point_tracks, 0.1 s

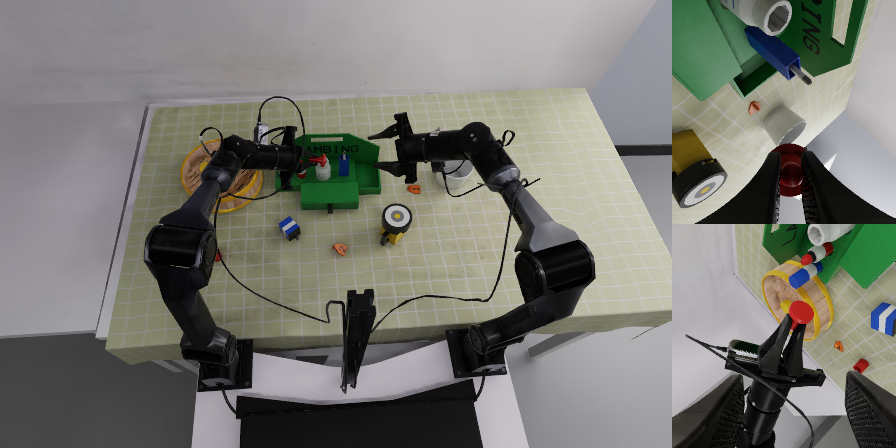R 90 -160 883, -77 -6 64, 22 91 35, 54. L -59 -156 985, 69 -8 72, 10 -97 -21, 10. Camera 991, 0 -48 -88
0: (428.2, 147.0, 0.806)
1: (374.6, 133.4, 0.870)
2: (380.8, 166.8, 0.896)
10: (271.3, 157.5, 0.900)
11: (312.0, 153.1, 0.982)
12: (310.9, 165.8, 0.989)

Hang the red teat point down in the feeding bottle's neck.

0: (427.2, 147.2, 0.803)
1: (373.0, 133.3, 0.866)
2: (379.3, 167.3, 0.892)
10: (285.1, 158.2, 0.868)
11: (332.6, 153.4, 0.931)
12: (333.8, 162.0, 0.930)
